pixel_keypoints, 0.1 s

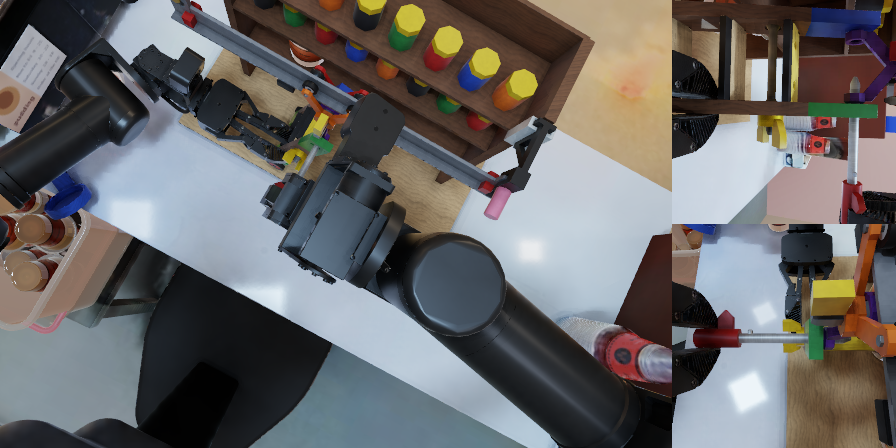R -70 -24 587, -31 -9 95, 81 49 32, 17. L -78 -123 735, 85 49 20, -48 87 -12, 12. Camera 840, 9 -9 -99

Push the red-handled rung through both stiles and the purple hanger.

R477462506448451509460462500 L391334500452399501457384499
